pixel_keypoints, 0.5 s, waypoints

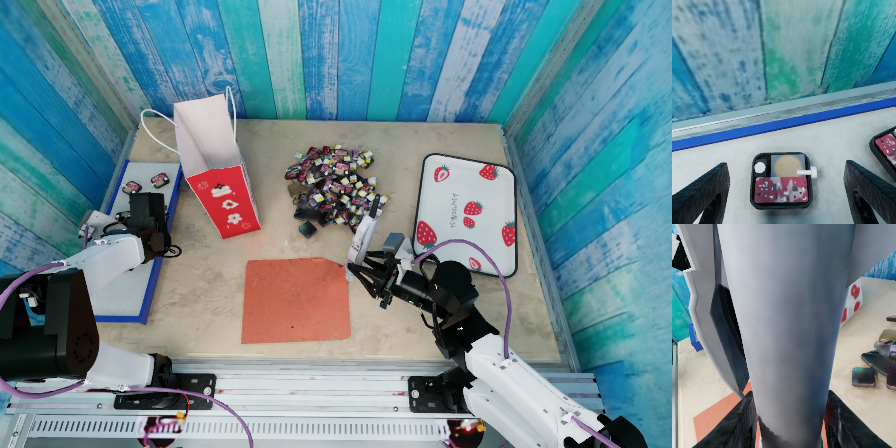R 41 73 696, -87 -39 31, 49 -63 60, 32. L -518 49 821, -85 7 53, 22 -86 46, 62. Camera 839, 2 -47 -88

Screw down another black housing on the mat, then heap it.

R579597500519561514523550486 L315544547294524543277573539
